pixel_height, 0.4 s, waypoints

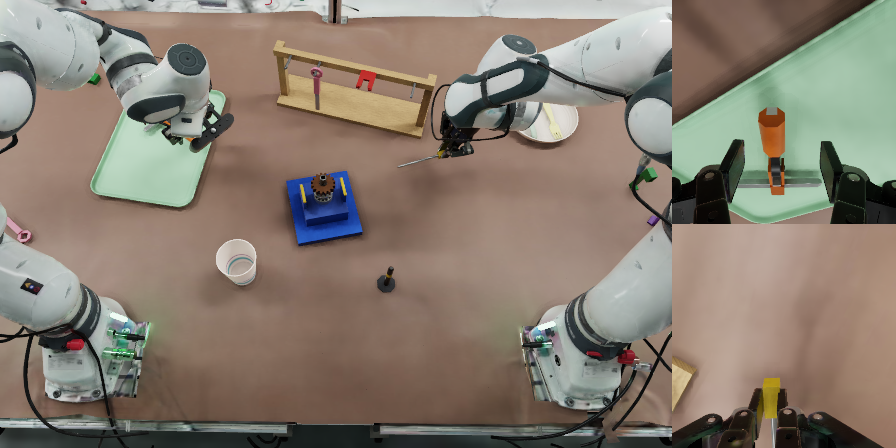R 292 1019 704, -20 98 -3, 33 4 -94, 13. L -358 1019 751, -25 94 22, -66 -1 -75, 55. Camera 1100, 2 90 44, 100 -2 0

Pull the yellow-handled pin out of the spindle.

R440156038497507498487 L190132075501498499501
